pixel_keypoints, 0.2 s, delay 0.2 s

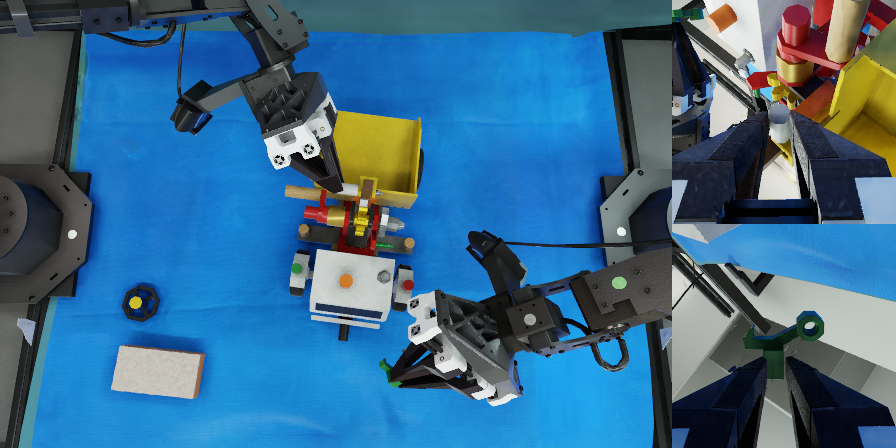R 72 161 494, -74 44 50, 66 59 47, 10. L -6 -48 512, 38 80 46, 8 -52 85, 11. Camera 657, 1 -23 -97

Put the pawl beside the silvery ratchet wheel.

R696646512576677485583698472 L448283498495428490494440508
